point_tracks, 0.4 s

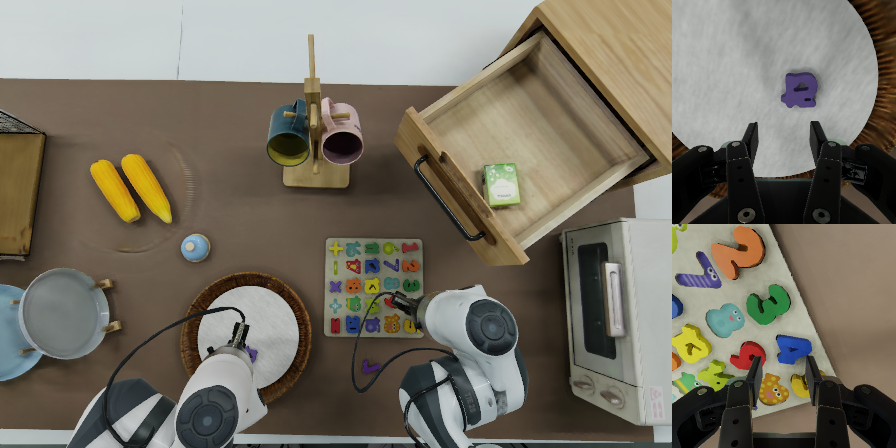R 166 190 806, -11 16 98, 89 46 2, 41. L -209 263 761, -17 10 98, -27 95 -14, 47. Camera 859, 0 -15 -99
0: (430.4, 313.8, 0.689)
1: (398.4, 303.3, 0.806)
2: (422.8, 315.9, 0.807)
10: (229.5, 365.7, 0.643)
11: (231.1, 365.7, 0.756)
12: (240.9, 333.6, 0.766)

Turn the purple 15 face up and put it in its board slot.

0: (452.2, 317.8, 0.651)
1: (392.3, 304.8, 0.731)
2: (411.2, 318.1, 0.761)
10: (237.1, 374.0, 0.655)
11: (238.4, 372.9, 0.768)
12: (247.9, 341.1, 0.778)
